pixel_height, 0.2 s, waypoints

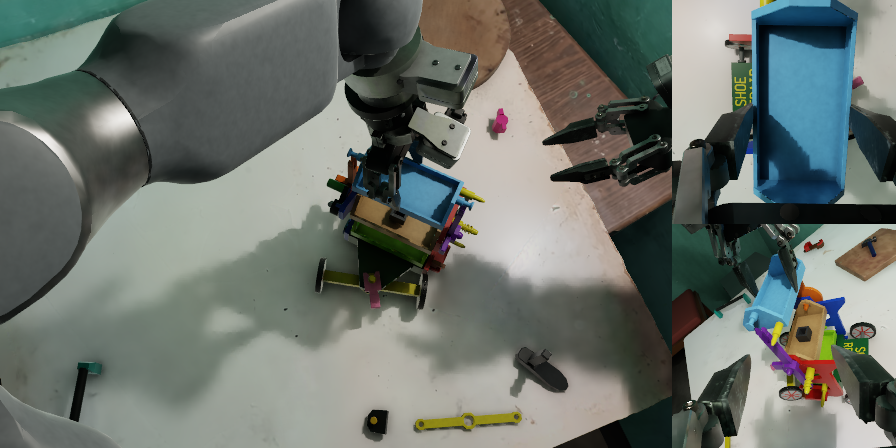R 253 645 309, -90 43 -9, 9 38 92, 60. L 86 687 296, 23 97 -12, -44 -1 -90, 64. Camera 922, 0 94 33, 100 0 0

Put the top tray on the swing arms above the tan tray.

R556158277500500500499 L408183234500500500459
